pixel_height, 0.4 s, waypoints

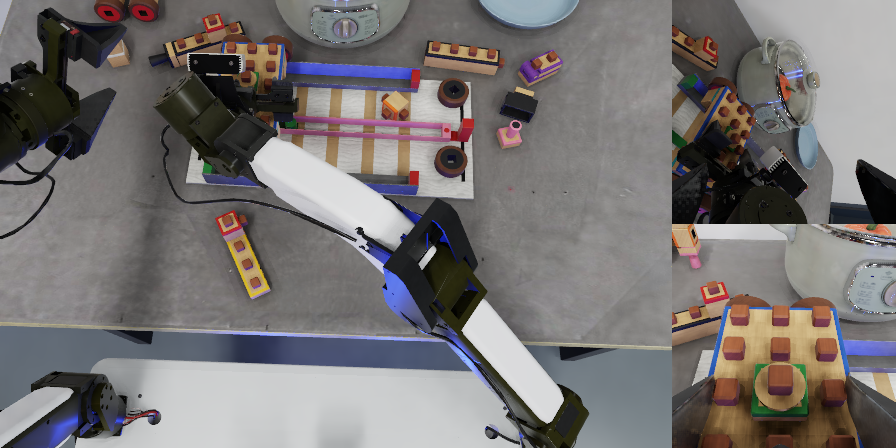R -137 662 473, 3 51 86, 100 1 -4, 77. L -248 480 367, 41 42 81, 43 -87 24, 88. Camera 795, -1 94 35, 100 1 0

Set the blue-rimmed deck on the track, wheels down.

R249086122502502500460 L110068310498498502501
